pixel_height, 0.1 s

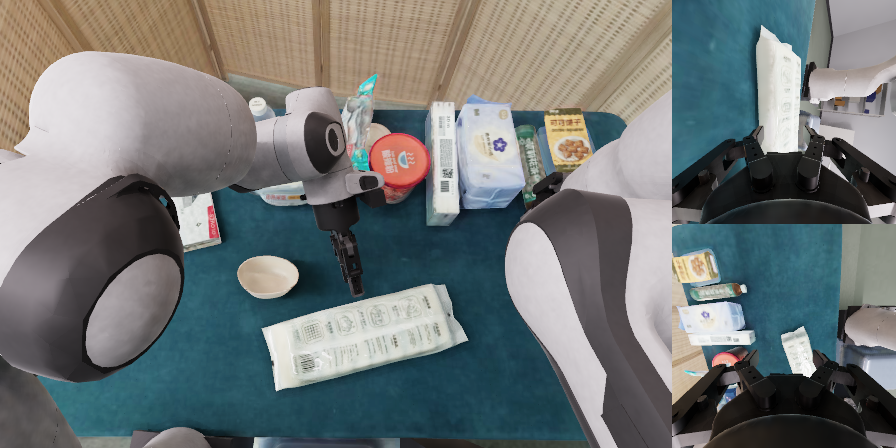R 254 511 159, 1 100 3, -8 3 -100, 85. L 35 734 177, 23 57 -79, 16 -82 -55, 61. Camera 832, 1 93 36, 100 -1 0

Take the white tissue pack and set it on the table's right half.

L335286099502505501500
